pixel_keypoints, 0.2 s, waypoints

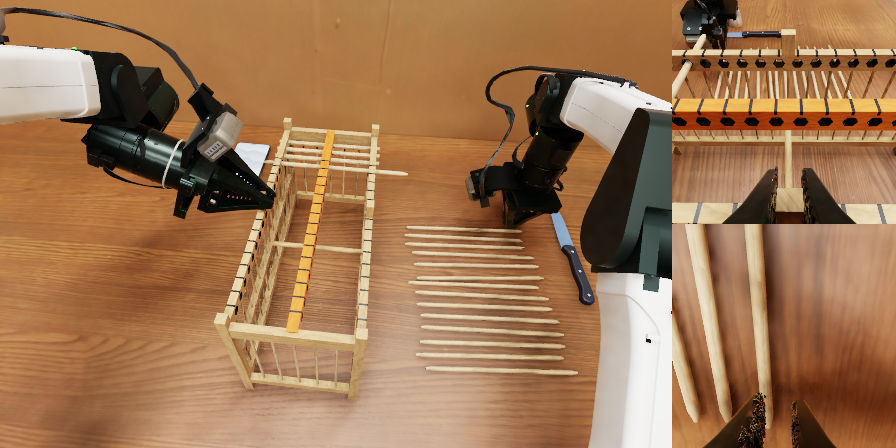R 311 -9 671, 0 63 77, 3 -77 63, 14. L -92 -33 473, 90 35 25, -11 75 -65, 12. Camera 523, 2 -66 -75

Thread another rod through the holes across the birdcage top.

R700427516674512512670494508 L332407513425473521429457504
